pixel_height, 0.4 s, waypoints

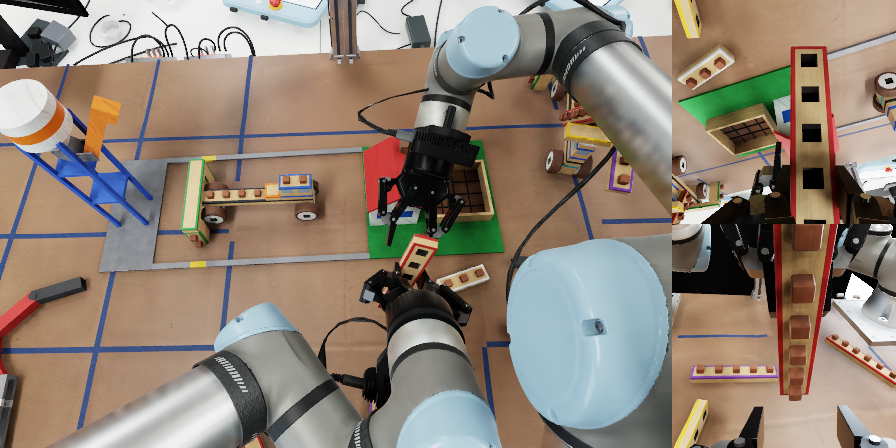R 76 636 245, -28 44 -85, -96 -17 23, 50. L 70 581 181, 2 74 67, -96 -17 21, 31. Camera 828, -5 91 41, 100 5 0

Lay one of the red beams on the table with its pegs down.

R425245198501512496501 L407279228482495500469
